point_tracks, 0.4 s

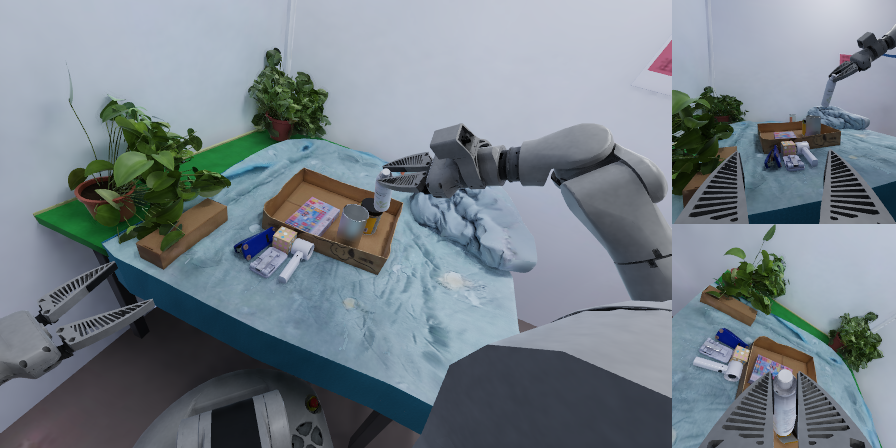R 118 -113 631, -70 -6 71, 38 -87 30, 30. L -377 113 490, 55 -43 72, 81 48 -33, 110. Base. Head -24 41. Camera 632, 20 -76 -61
0: (436.4, 170.9, 0.545)
1: (383.2, 184.2, 0.623)
2: (390.2, 166.4, 0.638)
10: (39.1, 333.8, 0.404)
11: (148.4, 307.3, 0.469)
12: (108.8, 267.0, 0.512)
base: (0.000, 0.000, 0.000)
head: (-0.420, 0.717)

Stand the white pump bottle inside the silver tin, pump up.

0: (427.2, 158.9, 0.577)
1: (379.0, 168.4, 0.657)
2: (382.5, 163.4, 0.666)
10: (39.0, 333.8, 0.404)
11: (148.4, 307.2, 0.469)
12: (108.7, 266.9, 0.512)
head: (-0.420, 0.716)
